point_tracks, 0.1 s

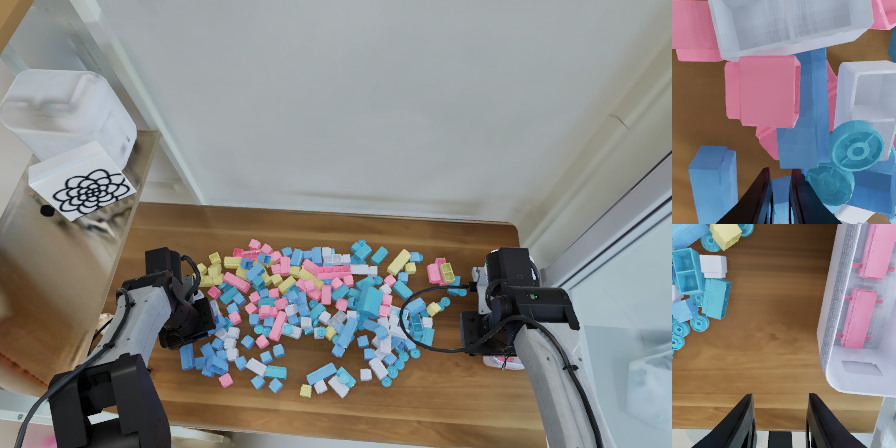R 254 206 769, 2 41 91, 100 1 -3, 29. L -279 224 896, 5 48 88, 93 -34 13, 12. Camera 924, -2 -47 -88
0: (502.8, 328.2, 0.660)
1: (466.4, 341.0, 0.770)
2: (494.6, 341.3, 0.769)
10: (178.1, 316.4, 0.791)
11: (207.5, 330.6, 0.898)
12: (192.1, 336.5, 0.894)

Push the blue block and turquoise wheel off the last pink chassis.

0: (502.9, 328.2, 0.660)
1: (466.3, 340.9, 0.770)
2: (494.9, 341.3, 0.769)
10: (183.5, 311.4, 0.790)
11: (210.7, 325.6, 0.898)
12: (195.3, 331.4, 0.893)
